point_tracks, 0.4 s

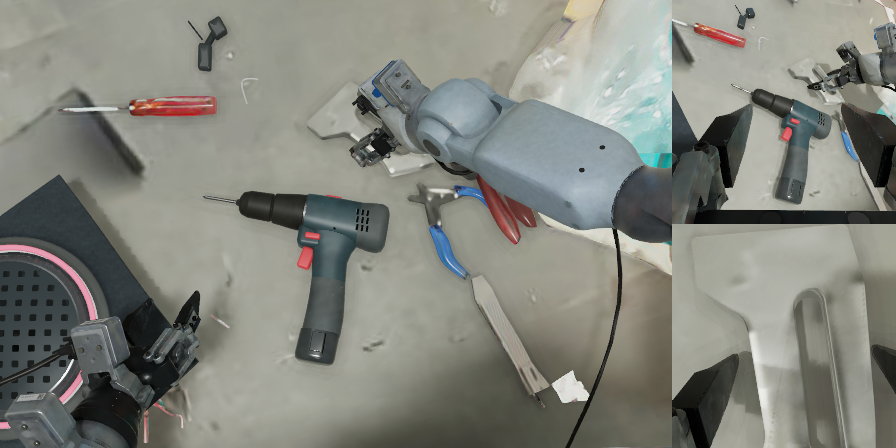R 55 -138 1396, -30 -5 95, 70 -69 18, 87. L -174 83 1000, 22 -61 76, 90 -17 -40, 58. Camera 1336, 0 -23 -97
0: (403.2, 126.5, 1.282)
1: (348.0, 155.2, 1.386)
2: (398.2, 106.0, 1.406)
10: (127.0, 386.5, 0.908)
11: (202.7, 297.3, 0.984)
12: (141.0, 307.5, 1.015)

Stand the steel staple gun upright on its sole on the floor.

0: (403.2, 125.9, 1.281)
1: (348.8, 153.8, 1.386)
2: (397.4, 105.9, 1.405)
10: (127.2, 386.4, 0.908)
11: (202.7, 297.2, 0.985)
12: (141.2, 307.3, 1.015)
